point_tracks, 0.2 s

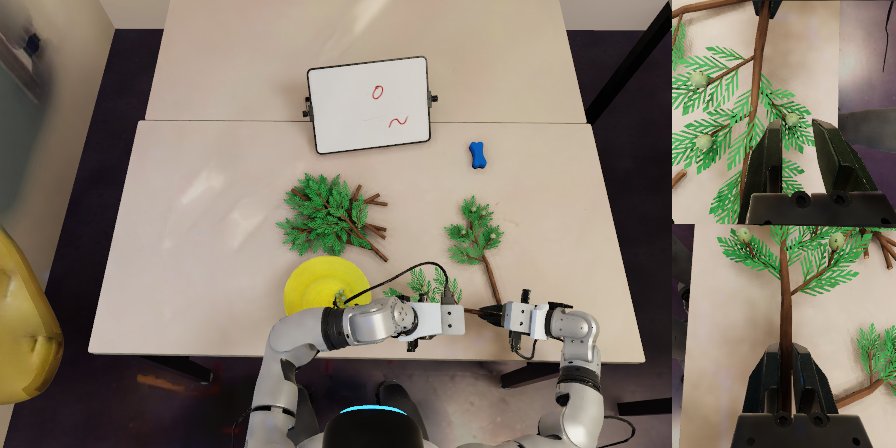R 291 175 941, -77 -3 63, 16 -98 15, 9. L 181 190 904, 53 22 82, 0 96 -26, 22. Camera 1008, -1 -40 -92
0: (548.9, 323.0, 0.865)
1: (483.6, 320.6, 0.939)
2: (485.2, 306.0, 0.943)
10: (406.1, 321.1, 0.806)
11: (432.8, 336.3, 0.898)
12: (431.7, 313.5, 0.909)

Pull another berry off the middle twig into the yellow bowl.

0: (548.9, 323.2, 0.865)
1: (483.9, 318.6, 0.939)
2: (485.0, 308.4, 0.942)
10: (407.8, 321.0, 0.814)
11: (433.9, 335.2, 0.907)
12: (432.5, 312.2, 0.918)
